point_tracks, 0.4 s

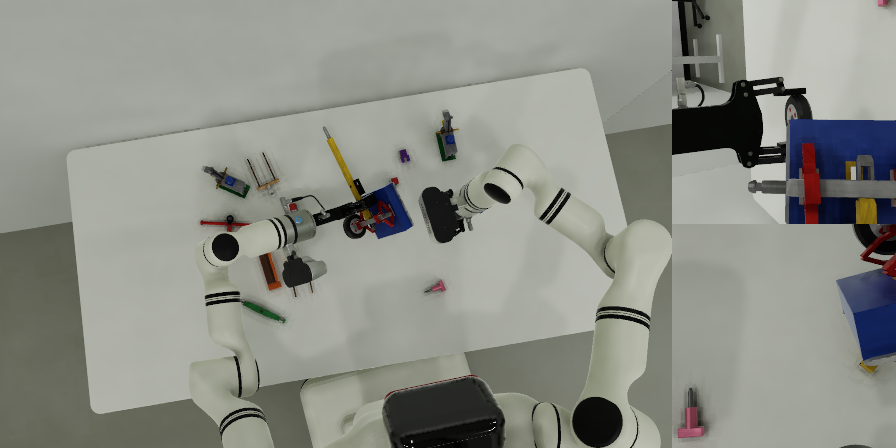R 222 -15 1275, -16 19 97, -28 -95 14, 52. L 49 -35 1226, 79 -26 56, -53 19 83, 22. Camera 1385, -1 -16 -99
0: (464.2, 204.4, 1.158)
1: (448.7, 233.5, 1.270)
2: (438.1, 200.6, 1.280)
10: (311.7, 222.1, 1.159)
11: (354.8, 208.8, 1.243)
12: (366.6, 204.2, 1.209)

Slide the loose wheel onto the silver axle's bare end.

0: (461.1, 198.6, 1.103)
1: (434.9, 219.9, 1.215)
2: (429.3, 205.3, 1.217)
10: (311.9, 222.2, 1.159)
11: (358.0, 207.8, 1.234)
12: (363.6, 205.6, 1.218)
